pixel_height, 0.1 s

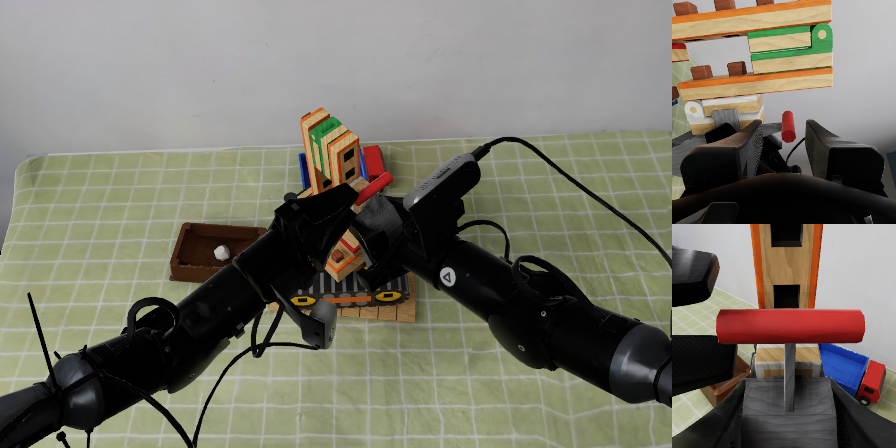R 15 482 319, -62 33 71, 75 -1 66, 41. L -14 430 296, 72 0 69, 7 -99 -7, 35. Camera 711, -4 84 54, 100 5 0

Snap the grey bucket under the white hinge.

R370215229500500500493 L353202278498500500499
